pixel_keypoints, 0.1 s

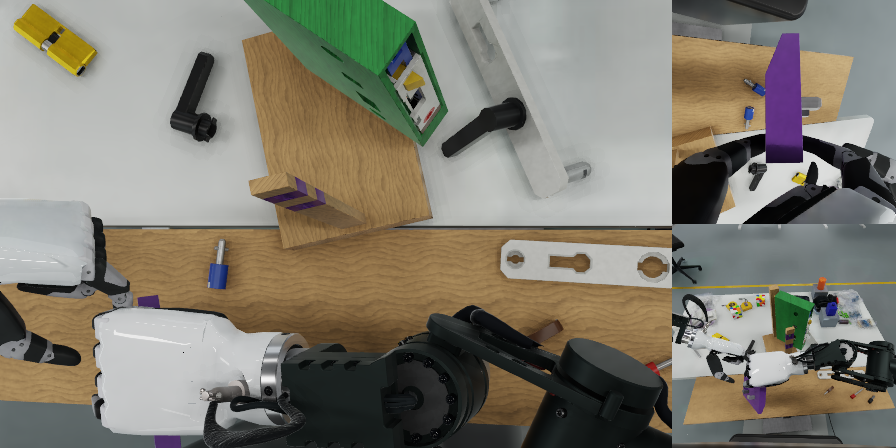R -134 122 643, -24 10 97, -96 9 -25, 18, tips -3 117 203, -4 156 208, -13 120 143, -34 125 144, -52 130 146. L -185 93 649, 41 78 47, 89 -45 -3, 31, tips 11 110 206, 12 161 211, 20 119 144, 41 125 145, 59 131 146. Camera 859, -21 -8 -97

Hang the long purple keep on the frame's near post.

R289781489319737490292747500t500500500 L169499500287661500235700500m500500500
